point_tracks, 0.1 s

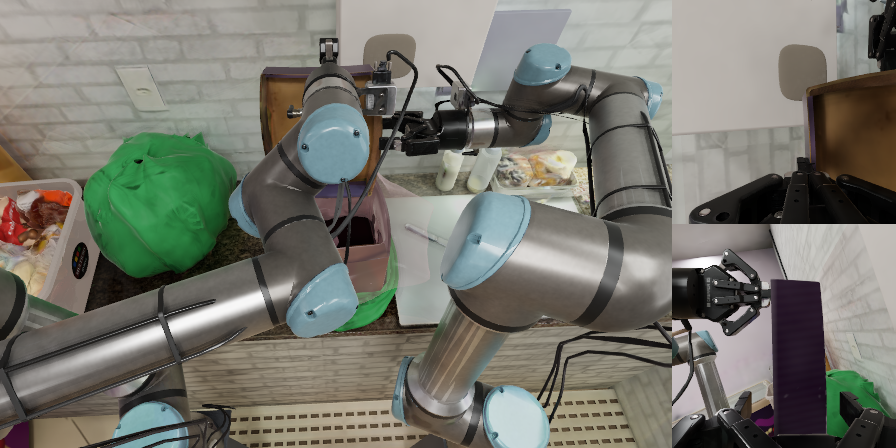R 75 -172 761, -100 5 -2, -5 -59 81, 87. L -14 -258 670, -4 -58 81, -1 81 58, 1. Camera 981, 0 -56 -83
0: (437.9, 130.7, 0.763)
1: (379.1, 145.9, 0.717)
2: (371.8, 122.7, 0.804)
10: (330.1, 92.3, 0.572)
11: (327.9, 76.4, 0.676)
12: (327.8, 63.3, 0.663)

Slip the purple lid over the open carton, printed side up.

0: (435.4, 130.2, 0.762)
1: (376.4, 145.6, 0.716)
2: (369.3, 122.4, 0.803)
10: (330.0, 92.3, 0.572)
11: (327.8, 76.2, 0.676)
12: (327.8, 63.6, 0.664)
